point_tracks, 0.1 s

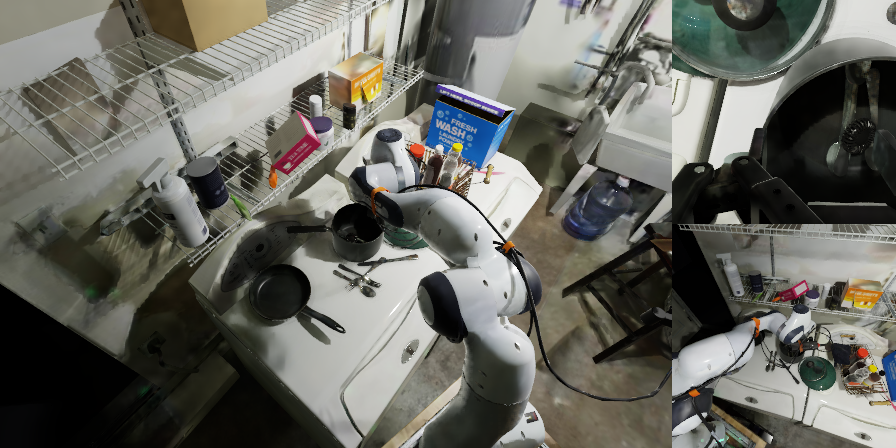R 139 -51 1183, 0 53 85, -41 77 -48, 66. Camera 1056, 0 -62 -78
0: (380.3, 187.4, 1.081)
1: (380.9, 199.8, 1.204)
2: (372.1, 218.7, 1.162)

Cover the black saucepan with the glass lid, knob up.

0: (391.6, 187.1, 1.083)
1: (390.4, 198.2, 1.208)
2: (385.5, 219.3, 1.163)
